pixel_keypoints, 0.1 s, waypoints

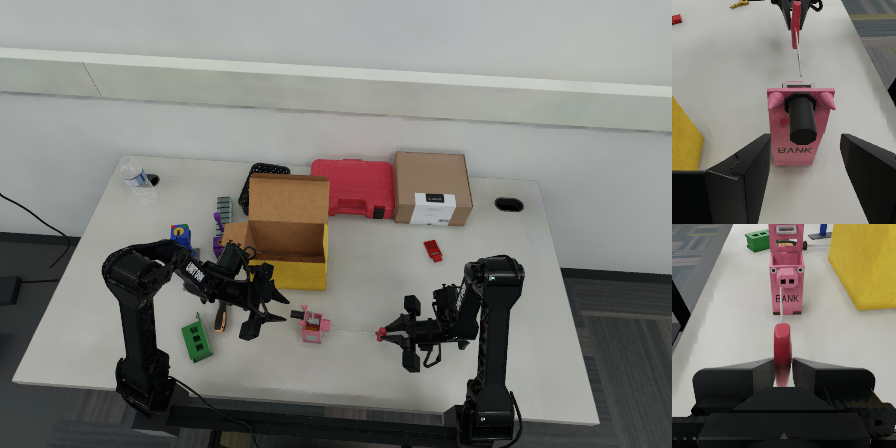R 127 289 1071, -87 18 46, 12 -82 56, 15. L -134 217 1030, 80 41 44, -11 83 -55, 41. Camera 1136, 2 -55 -84

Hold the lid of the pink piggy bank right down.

R593660500548669504549658496 L405605499445648498449610502
